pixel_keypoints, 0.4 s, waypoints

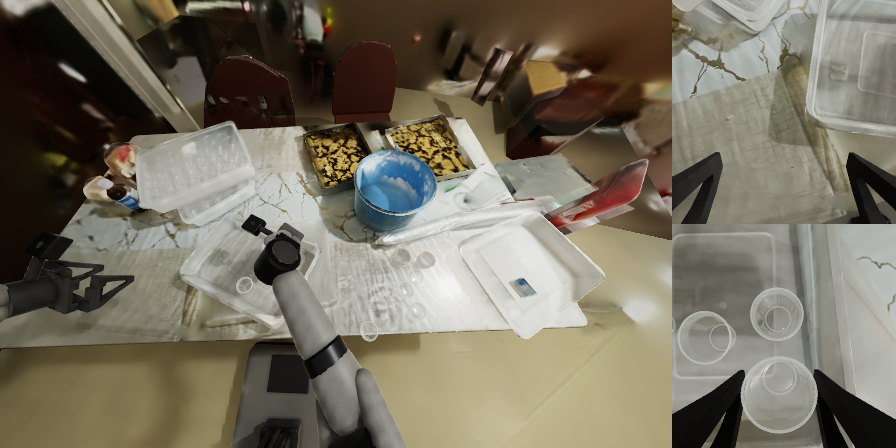R -170 73 565, -40 23 89, 46 -79 40, 47. L -521 117 438, 17 -7 98, 96 24 -15, 89. Base. Camera 621, -2 -45 -89

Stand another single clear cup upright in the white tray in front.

R450528517440547519449523511 L184610501297586499259564502 B500500500
